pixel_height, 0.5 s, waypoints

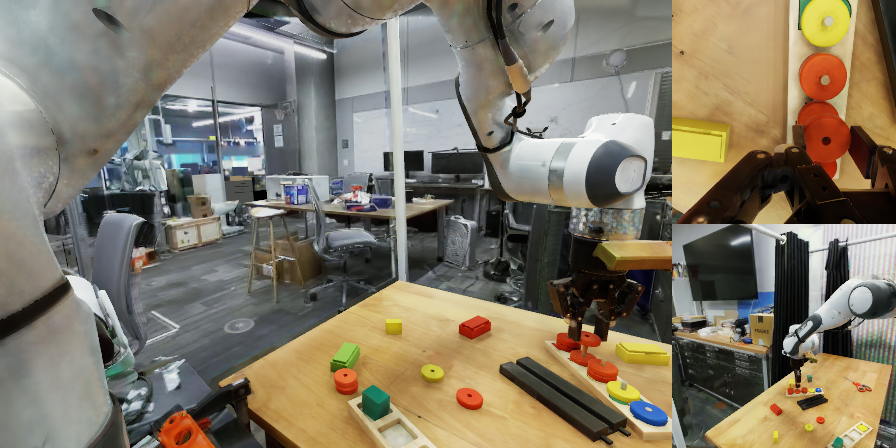R 410 300 509, 0 100 0, -100 0 2, 35. Camera 366, -1 20 98, 100 3 0

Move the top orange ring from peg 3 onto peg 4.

R587342048500500500465
